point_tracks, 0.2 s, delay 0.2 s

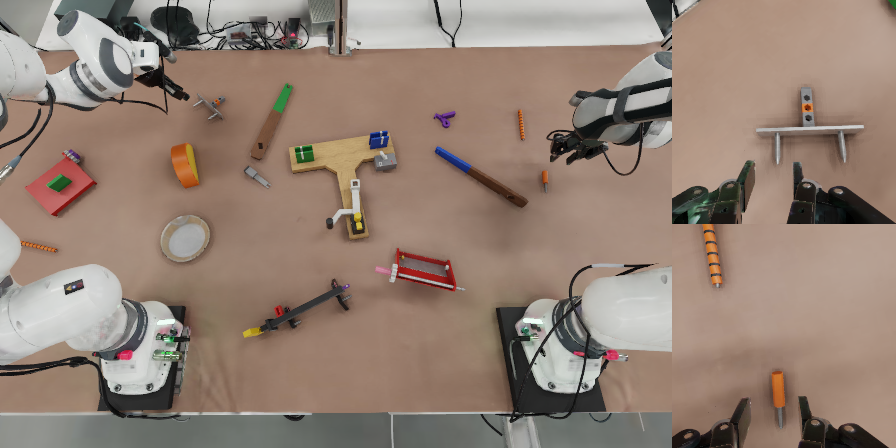R 655 -187 962, 3 36 93, 98 16 -9, 39. L -496 -421 1072, 28 7 96, 72 65 -26, 32. Camera 934, -1 -35 -94
0: (590.7, 133.9, 0.850)
1: (551.5, 157.9, 0.965)
2: (572.9, 160.9, 0.959)
10: (152.0, 75.2, 0.957)
11: (187.1, 98.1, 1.065)
12: (177.4, 89.3, 1.078)

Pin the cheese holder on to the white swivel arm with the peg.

0: (590.4, 137.3, 0.855)
1: (551.1, 160.5, 0.970)
2: (572.3, 163.6, 0.965)
10: (152.0, 75.7, 0.956)
11: (187.3, 98.0, 1.064)
12: (177.4, 89.1, 1.078)
